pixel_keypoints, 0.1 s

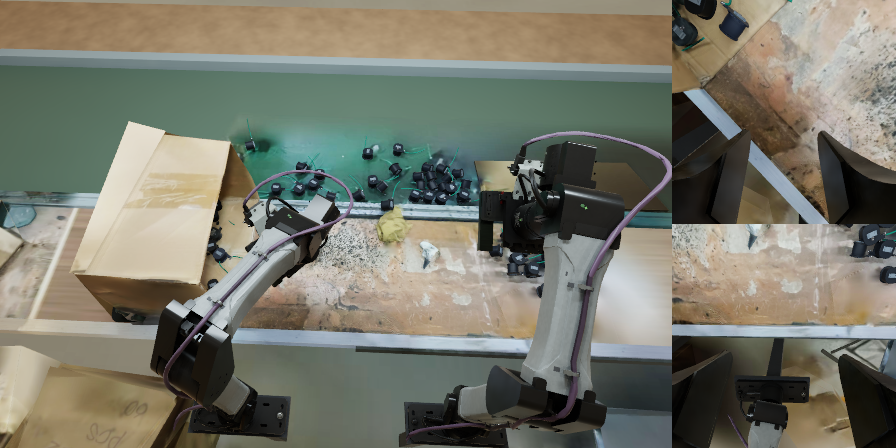R 310 38 727, 2 7 100, 100 6 -2, 87. L -125 94 880, -47 12 87, 69 -57 45, 55. Camera 955, 0 -52 -86

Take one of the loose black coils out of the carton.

L464563554443551535427586534
